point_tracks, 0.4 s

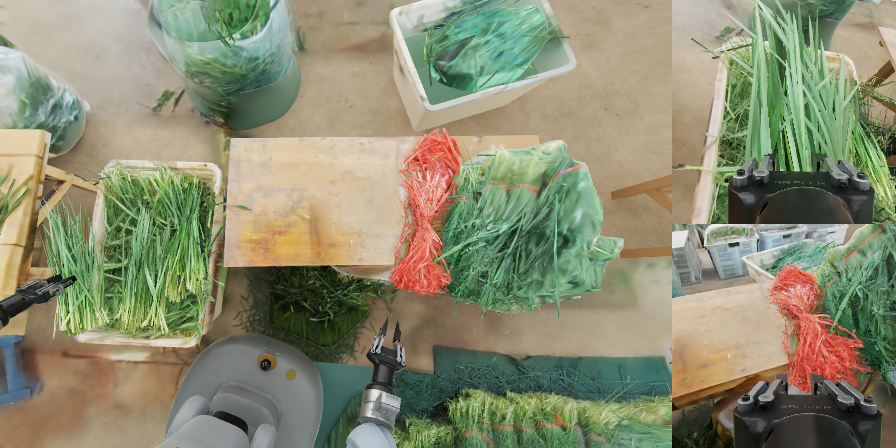R 149 262 806, 28 -63 72, 93 35 -5, 26. L -772 149 890, 26 -39 88, 96 7 -25, 40. Camera 1495, 0 -16 -99
0: (384.8, 366.5, 0.719)
1: (383.9, 319.3, 0.807)
2: (400.4, 325.7, 0.804)
10: (24.8, 299.5, 0.784)
11: (80.3, 275.9, 0.882)
12: (65.0, 273.5, 0.897)

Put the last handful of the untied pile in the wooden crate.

0: (388.6, 346.4, 0.744)
1: (386.2, 303.8, 0.836)
2: (402.2, 309.7, 0.833)
10: (41.2, 296.2, 0.829)
11: (88.1, 275.0, 0.934)
12: (83.2, 274.2, 0.939)
